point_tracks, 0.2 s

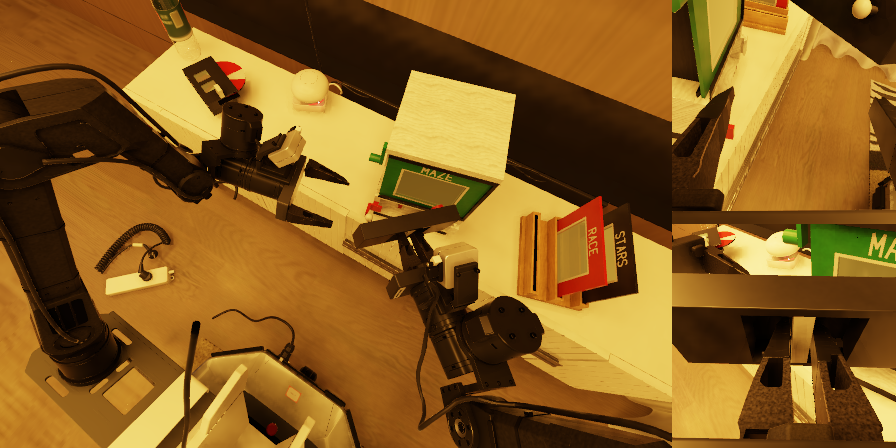R 106 15 466, -28 -83 49, 96 -19 21, 10. L -4 -37 517, 94 32 6, -24 81 -54, 81. Camera 919, 0 -38 -92
0: (442.4, 311.9, 0.407)
1: (397.6, 236.4, 0.463)
2: (415.9, 232.4, 0.469)
10: (264.5, 177.8, 0.510)
11: (325.9, 226.6, 0.489)
12: (341.0, 179.4, 0.544)

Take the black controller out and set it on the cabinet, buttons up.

0: (442.4, 311.9, 0.407)
1: (400.8, 235.6, 0.464)
2: (413.0, 233.0, 0.468)
10: (263.0, 184.1, 0.500)
11: (325.6, 232.4, 0.471)
12: (340.1, 189.8, 0.540)
